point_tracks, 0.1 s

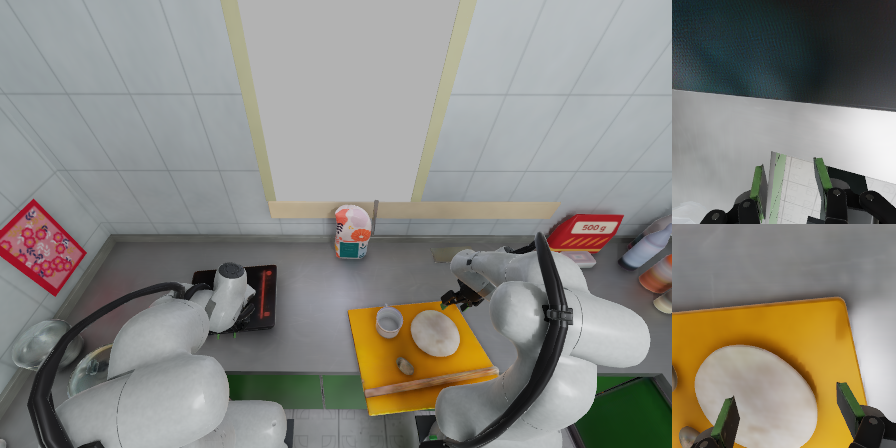R 439 321 1139, -29 67 68, 95 13 28, 87. L -377 380 1031, -27 74 61, 93 3 37, 47. Camera 1135, 0 -68 -73
0: (470.4, 292.2, 1.057)
1: (439.5, 307.7, 1.124)
2: (463.4, 309.3, 1.154)
10: (228.0, 315.0, 0.957)
11: (236.6, 333.5, 1.043)
12: (215.9, 335.4, 1.019)

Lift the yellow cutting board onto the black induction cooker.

0: (478.0, 293.9, 1.052)
1: (445.7, 309.1, 1.115)
2: (468.8, 311.3, 1.148)
10: (234.3, 312.3, 0.960)
11: (246.7, 329.6, 1.048)
12: (226.4, 332.2, 1.030)
